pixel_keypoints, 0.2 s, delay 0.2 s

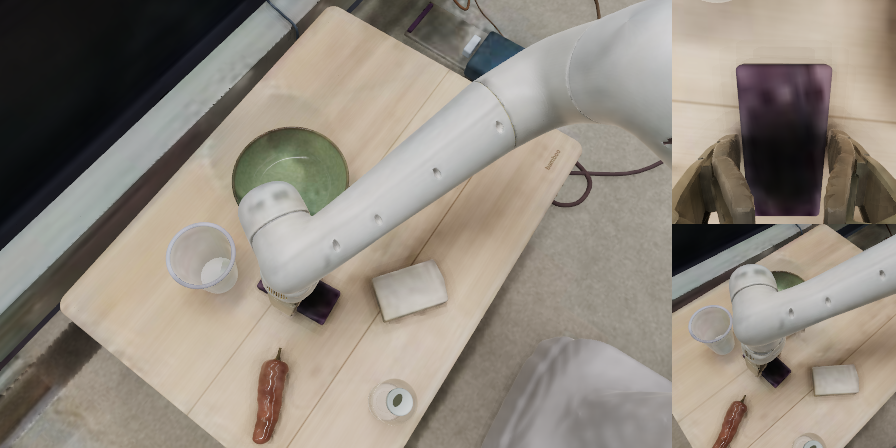R -64 109 814, 0 35 94, 49 -82 31, 66. Camera 819, 0 -35 -94

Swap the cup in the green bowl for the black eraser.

R456569500456613508468581492
